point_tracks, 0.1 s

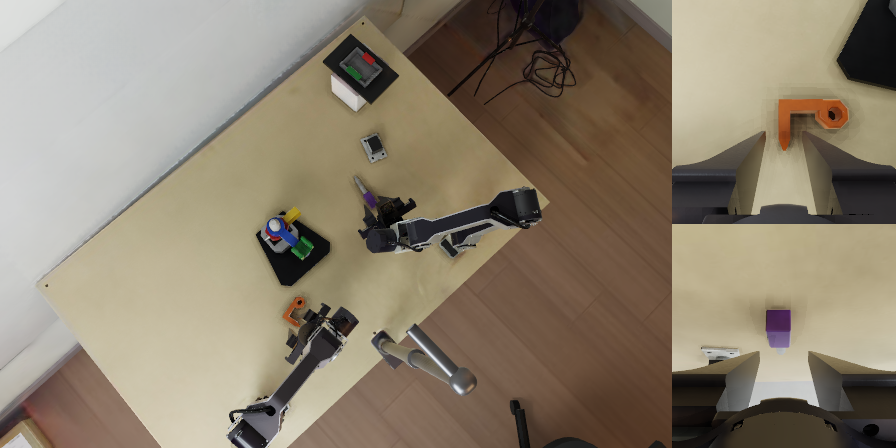R 101 -56 1486, -40 -52 75, -85 52 -10, 42. L -104 261 1424, -43 -11 90, 56 -81 17, 34. Camera 1495, 0 -19 -98
0: (394.7, 226.5, 1.395)
1: (382.9, 197.5, 1.489)
2: (363.6, 209.4, 1.483)
10: (314.2, 338.0, 1.316)
11: (302.0, 315.7, 1.429)
12: (290.1, 333.2, 1.420)

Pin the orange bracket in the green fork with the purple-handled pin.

0: (394.7, 226.5, 1.395)
1: (383.2, 197.4, 1.489)
2: (363.4, 209.5, 1.483)
10: (313.8, 339.1, 1.316)
11: (301.8, 316.6, 1.428)
12: (290.1, 334.0, 1.420)
